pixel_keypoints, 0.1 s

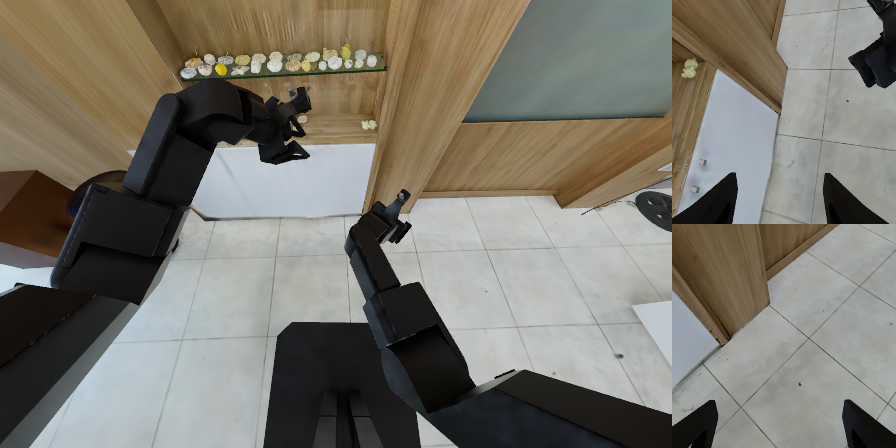R 180 -16 662, 53 -16 83, 72 61 -33, 73. L -73 -171 461, 59 1 80, 20 97 -16, 49. Base. Camera 716, 0 -49 -87

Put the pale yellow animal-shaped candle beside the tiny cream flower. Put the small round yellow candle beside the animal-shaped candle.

R544502507545477507572507502 L418354510470407507466368507 B500500500
